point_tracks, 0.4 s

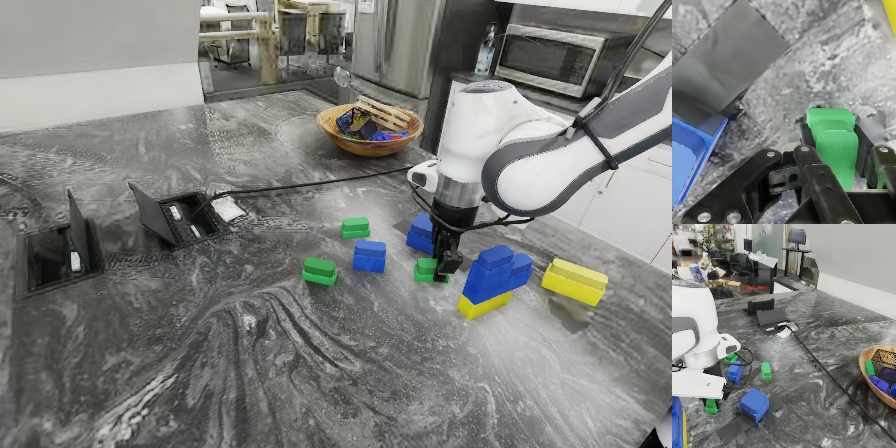R 199 89 706, -2 81 58, -6 58 -81, 31. Camera 499, 4 -82 -57
0: (451.5, 219.1, 0.636)
1: (436.4, 261.2, 0.726)
2: (440.9, 279.2, 0.685)

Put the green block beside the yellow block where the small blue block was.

0: (446.0, 222.9, 0.638)
1: (432.4, 270.5, 0.715)
2: (434.0, 277.5, 0.698)
